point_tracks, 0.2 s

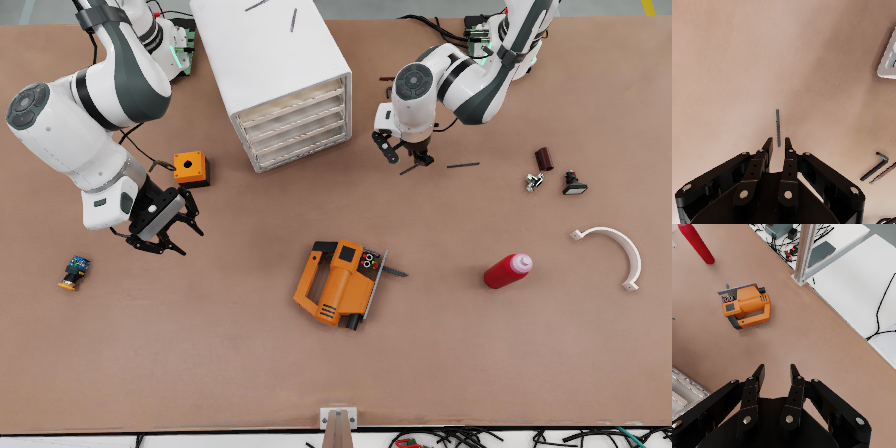R -292 32 791, 31 53 79, -60 75 -27, 45. L 212 -182 1071, 19 22 96, -51 -81 29, 23. Camera 1010, -1 -34 -94
0: (147.1, 206.0, 0.696)
1: (199.9, 227.8, 0.800)
2: (176.7, 253.0, 0.782)
10: (415.3, 136.4, 0.956)
11: (410.8, 149.8, 1.077)
12: (419.7, 161.9, 1.065)

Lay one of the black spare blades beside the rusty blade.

0: (147.0, 206.1, 0.696)
1: (199.8, 227.9, 0.800)
2: (176.7, 253.0, 0.782)
10: (416.3, 141.5, 0.975)
11: (411.6, 154.2, 1.096)
12: (420.6, 166.1, 1.083)
